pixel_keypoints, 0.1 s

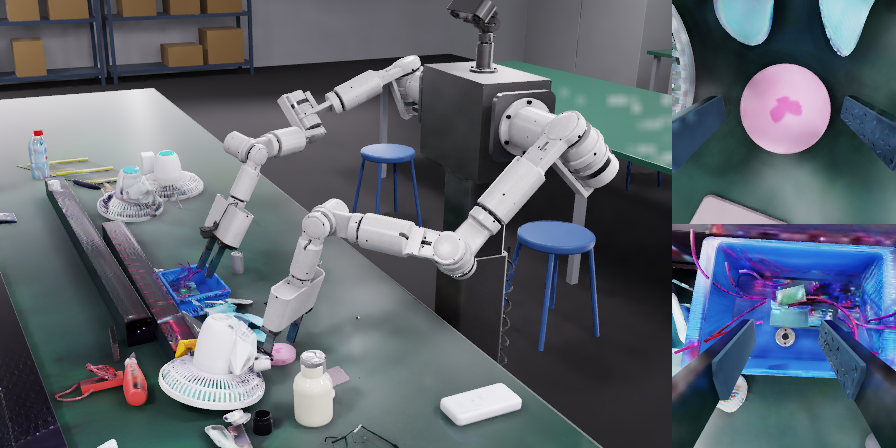R -330 113 2007, -43 90 9, -49 -31 82, 50. L -126 270 1741, -27 84 47, 49 -30 82, 94. Camera 880, 0 -94 -34

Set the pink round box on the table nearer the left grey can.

R390503500376575498365558502 L456620501456669499429700502
